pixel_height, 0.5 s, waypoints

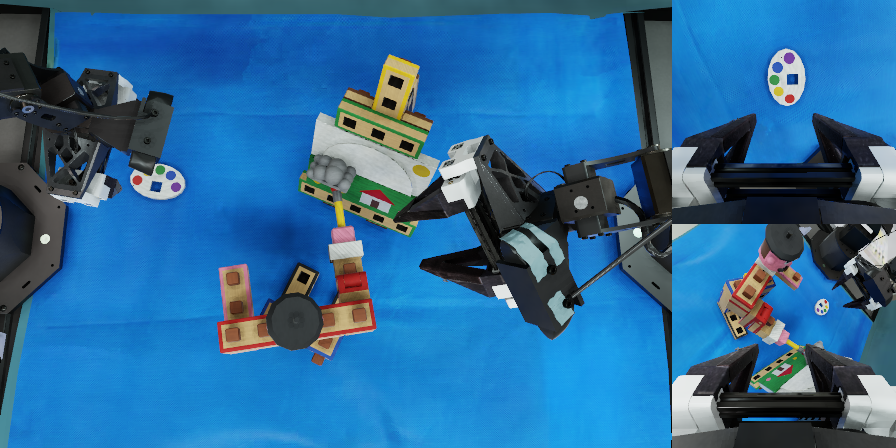R 89 544 112, -77 63 -8, -49 -51 71, 52. L -261 699 248, 14 99 -1, -19 2 -98, 63. Camera 770, 1 97 23, 100 -1 0

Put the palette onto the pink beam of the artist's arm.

R422242226500500500499 L142177013498499499500
